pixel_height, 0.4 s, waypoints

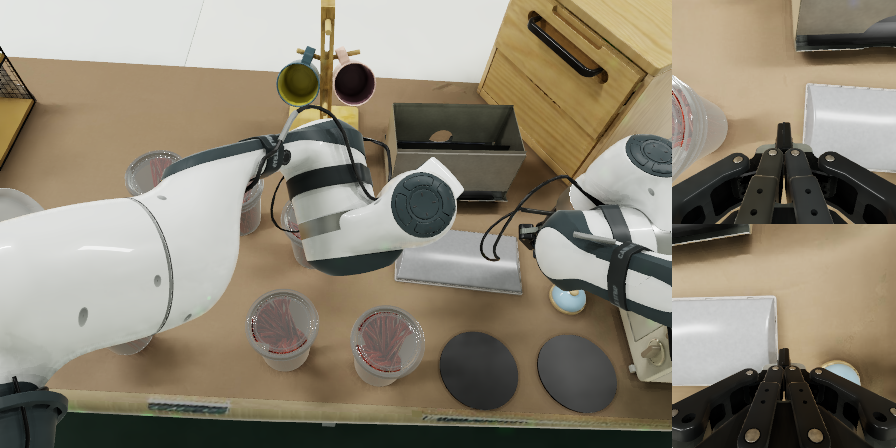R 396 787 438, 0 99 16, 99 2 -13, 0. L 115 728 455, 3 88 48, 100 -1 -4, 0. Camera 857, 3 85 53, 100 -4 0

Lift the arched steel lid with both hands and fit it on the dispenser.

R540254056501498498499 L388231081509505501499
